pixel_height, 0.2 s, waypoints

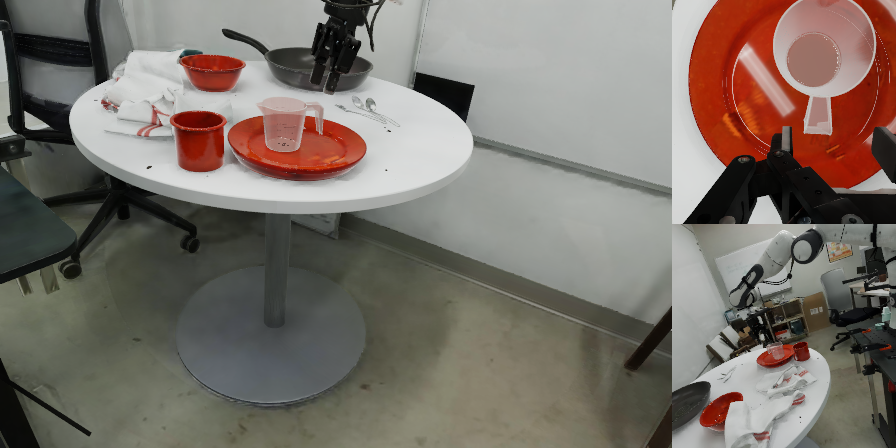R -2 231 851, -23 97 -10, -41 0 91, 59. Camera 361, 5 53 85, 99 -10 0

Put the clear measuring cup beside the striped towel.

R326084130500502501499
